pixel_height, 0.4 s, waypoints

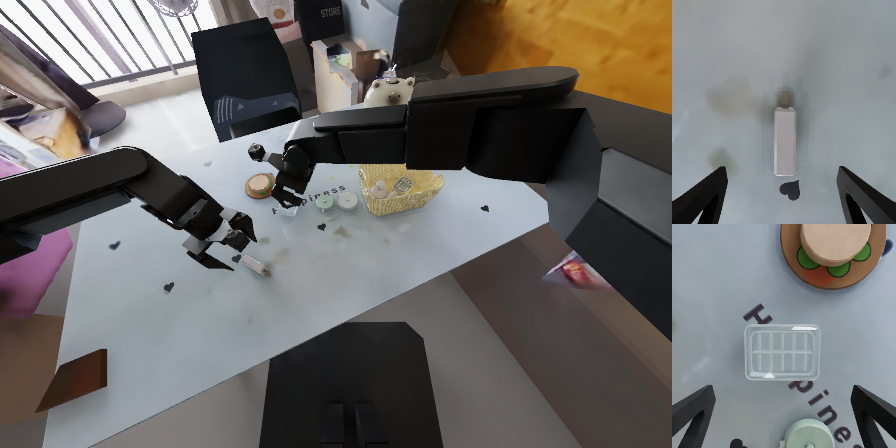R -123 431 347, -34 94 8, 23 0 97, 90. L -216 428 177, 30 94 -17, -49 0 -87, 72. Base. Camera 502, -2 87 50, 100 2 0

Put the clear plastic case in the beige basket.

R292199031498501501501 L241252074500500500501
